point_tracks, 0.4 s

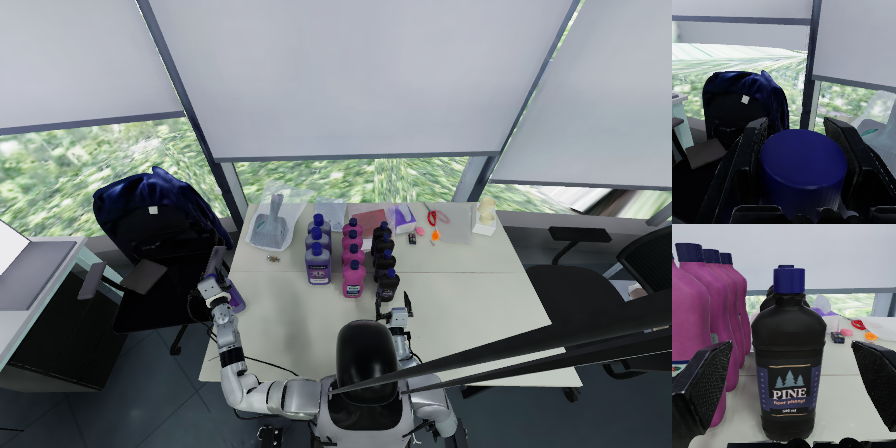R 187 235 931, -1 -85 53, 100 0 1, 83. L -404 156 891, -49 -70 51, 87 -41 28, 38. Camera 1010, -1 -64 -76
0: (396.2, 332.2, 0.867)
1: (376.5, 294.4, 0.931)
2: (407.2, 294.3, 0.932)
10: (220.2, 304.7, 0.829)
11: (218.7, 268.7, 0.899)
12: (200.5, 277.0, 0.882)

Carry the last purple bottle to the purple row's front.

0: (396.2, 332.1, 0.867)
1: (376.3, 294.4, 0.931)
2: (407.4, 294.2, 0.932)
10: (232.4, 297.7, 0.802)
11: (225.4, 261.4, 0.859)
12: (218.9, 264.0, 0.854)
